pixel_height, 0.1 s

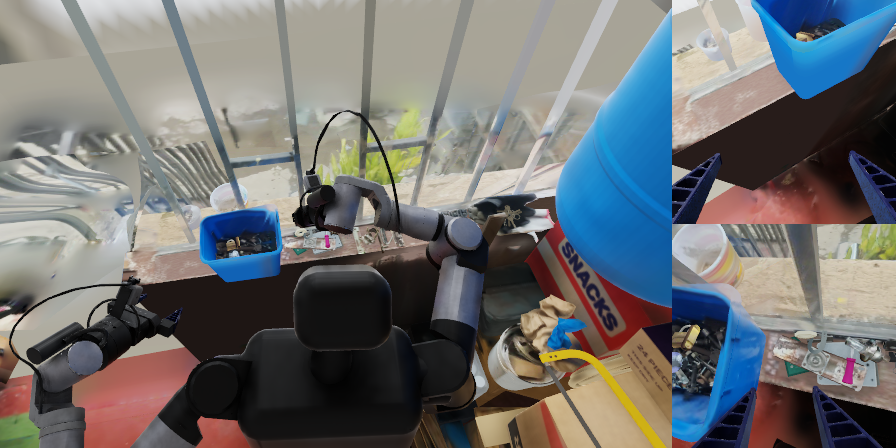R -85 951 650, -39 80 46, 91 23 36, 46. L -444 964 404, 26 59 76, 94 4 -34, 103. Camera 1155, 0 83 56, 100 0 0

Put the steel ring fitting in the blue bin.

R329222181503504495501
